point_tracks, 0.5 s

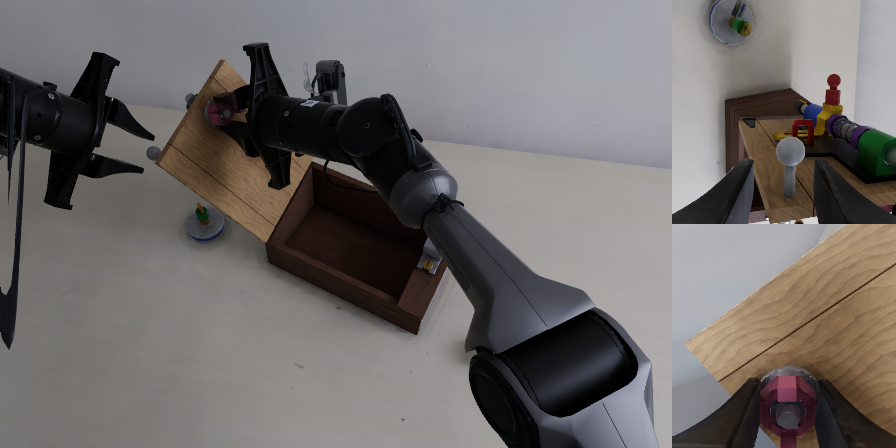R -127 -135 624, -76 -25 60, 10 87 49, 28. L -233 -86 598, 45 16 88, 31 -95 1, 33. Camera 697, 0 -60 -80
0: (301.8, 125.9, 0.552)
1: (226.4, 92.4, 0.612)
2: (234.3, 131.3, 0.636)
10: (34.1, 114.0, 0.492)
11: (141.1, 127.9, 0.598)
12: (126.6, 171.6, 0.597)

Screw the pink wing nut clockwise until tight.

0: (298.8, 124.9, 0.549)
1: (227.3, 102.5, 0.618)
2: (224.4, 119.2, 0.621)
10: (34.3, 113.9, 0.492)
11: (141.4, 127.5, 0.598)
12: (126.8, 171.7, 0.597)
